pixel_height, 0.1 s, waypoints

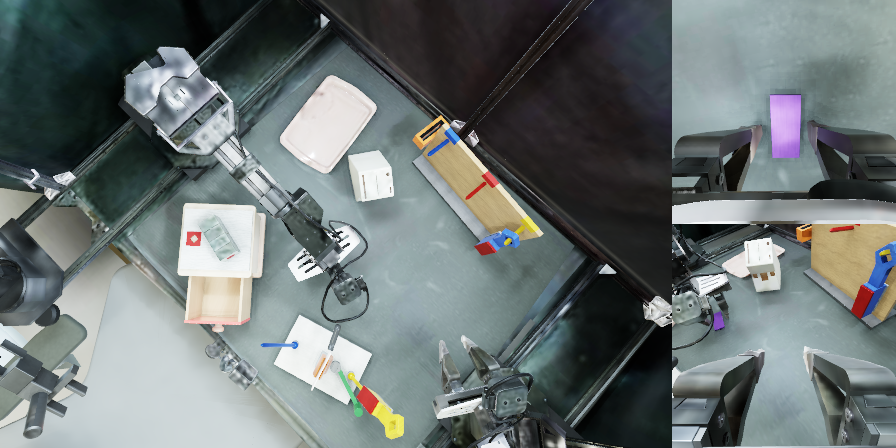R 216 701 -117, -22 52 83, 98 14 17, 34. L -24 869 59, 2 100 -1, -84 1 -55, 41. Camera 885, 0 99 14, 100 0 0

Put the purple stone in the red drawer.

R465321180493529499499 L324253018500499500501
